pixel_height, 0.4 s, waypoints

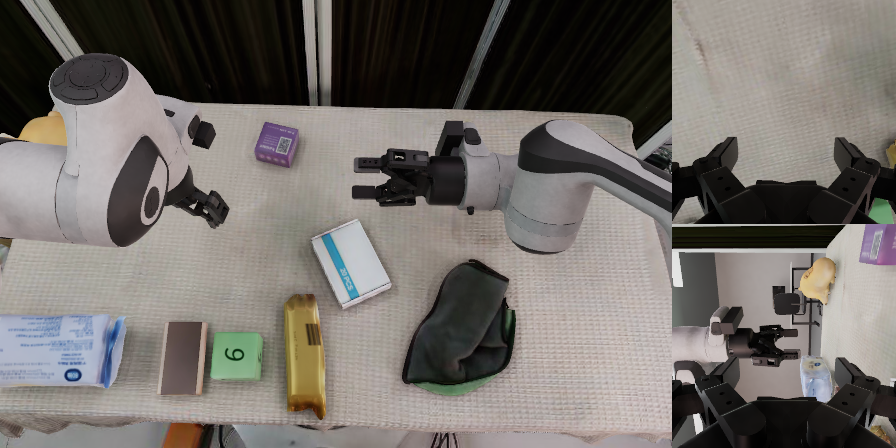R 40 678 337, -100 1 2, 1 100 0, 85. L -217 705 293, 1 100 1, 95 0 -32, 85. Camera 843, 1 93 36, 100 -1 0

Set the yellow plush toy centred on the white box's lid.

R359177162500500500501 L160186145500510500499
